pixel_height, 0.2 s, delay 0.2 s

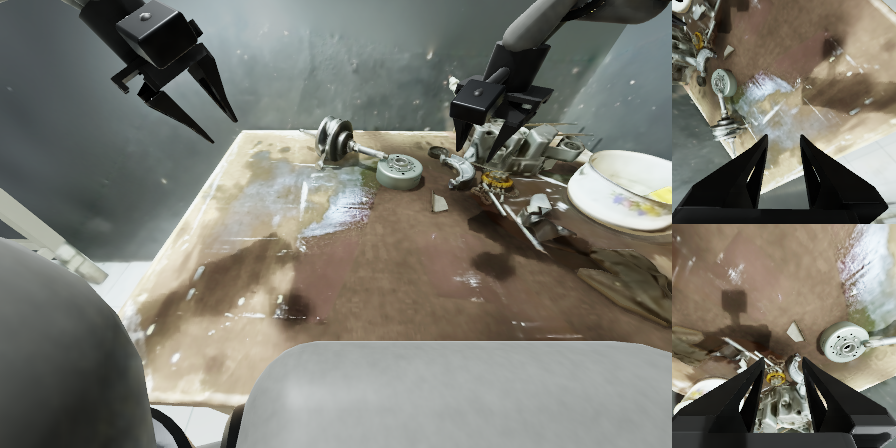R 222 187 350, 0 100 -1, -70 0 72, 45. L -158 131 315, 45 89 6, -65 37 -67, 39. Base. Camera 338, 0 71 70, 100 1 0

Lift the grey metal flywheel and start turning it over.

R448149130498522499501 L227117215506504477499 B500500500
